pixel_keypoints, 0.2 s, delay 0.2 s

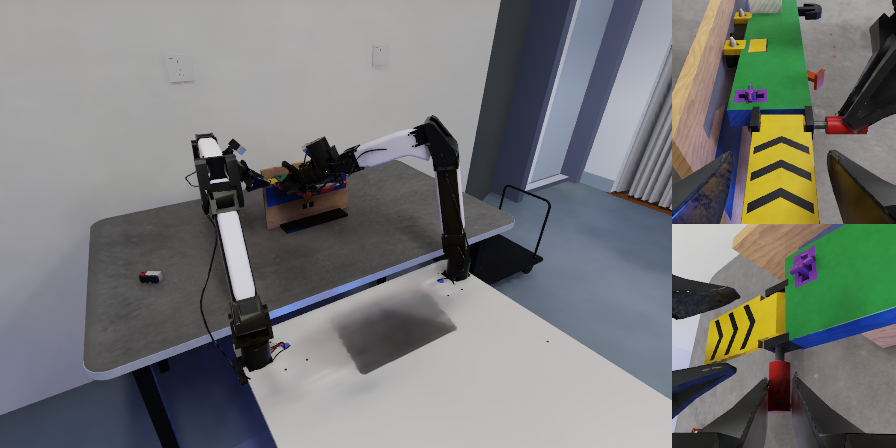R -162 -117 1146, -81 23 54, 58 44 68, 11. L -226 -134 1157, 75 16 64, 52 46 -72, 49. Camera 666, 0 -87 -49

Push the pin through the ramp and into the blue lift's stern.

R476424506444439509449444503 L392421500433443497422428503
